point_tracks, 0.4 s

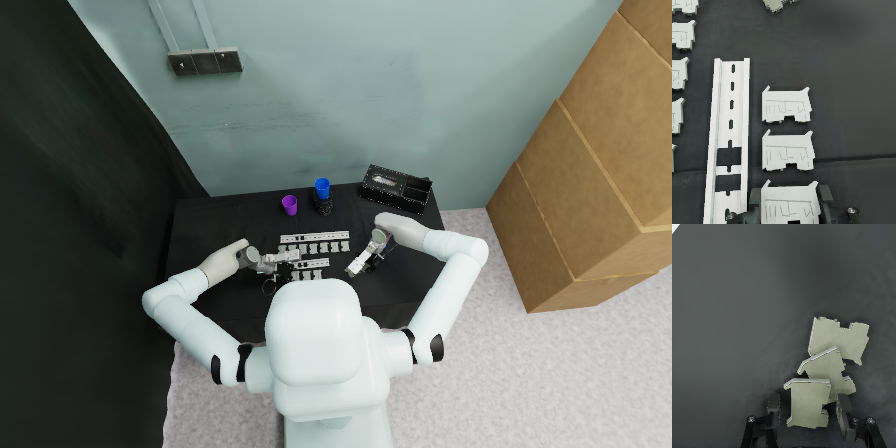R 116 165 1432, -22 56 80, -73 -64 25, 46. L -163 208 1416, 59 36 72, 12 84 -52, 46. Camera 1336, -2 -52 -85
0: (373.7, 249.8, 1.336)
1: (370.9, 270.2, 1.424)
2: (358.7, 259.3, 1.440)
10: (273.6, 268.0, 1.329)
11: (295.7, 283.8, 1.398)
12: (294.6, 268.5, 1.433)

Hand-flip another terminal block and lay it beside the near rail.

0: (373.5, 250.5, 1.340)
1: (368.4, 268.7, 1.431)
2: (360.6, 261.6, 1.442)
10: (273.7, 268.7, 1.334)
11: (295.7, 285.9, 1.400)
12: (294.5, 267.8, 1.441)
